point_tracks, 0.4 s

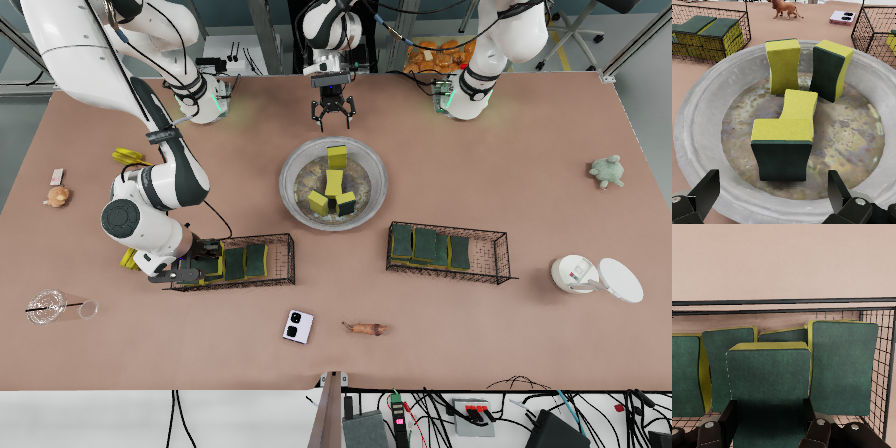R -384 96 837, 1 33 95, -100 8 -2, 55. L -2 -325 981, 12 94 33, -99 13 -2, 88. Camera 931, -1 -34 -94
0: (186.9, 246.2, 0.724)
1: (220.1, 255.2, 0.838)
2: (194.8, 257.3, 0.837)
10: (331.2, 93.9, 0.942)
11: (320.2, 133.2, 0.980)
12: (350.8, 129.2, 0.982)

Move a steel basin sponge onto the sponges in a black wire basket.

0: (192.5, 252.4, 0.761)
1: (217.4, 260.4, 0.875)
2: (206.1, 261.4, 0.875)
10: (332.1, 115.7, 0.973)
11: (320.6, 152.8, 1.003)
12: (350.5, 149.6, 1.006)
